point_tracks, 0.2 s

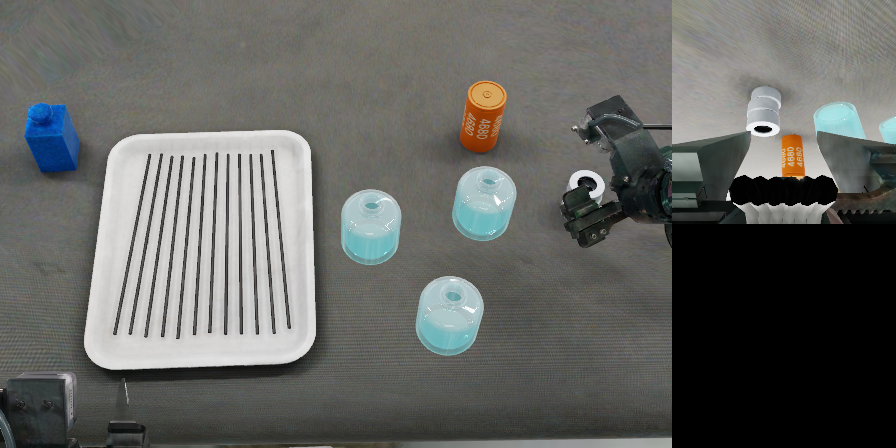R 286 -28 978, -31 0 95, -88 39 -28, 68. L -213 145 752, 2 -61 79, -100 -1 2, 58. Camera 879, 0 -55 -83
0: (664.4, 195.9, 0.864)
1: (623.5, 184.0, 0.990)
2: (561.0, 214.2, 0.965)
10: (47.7, 515.6, 0.657)
11: (41.8, 392.9, 0.753)
12: (132.3, 393.9, 0.751)

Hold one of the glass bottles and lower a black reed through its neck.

0: (681.3, 268.3, 0.840)
1: (622.4, 224.0, 0.962)
2: (557.2, 270.1, 0.927)
10: (122.5, 442.5, 0.687)
11: (119.3, 353.0, 0.793)
12: (178.2, 349.9, 0.793)
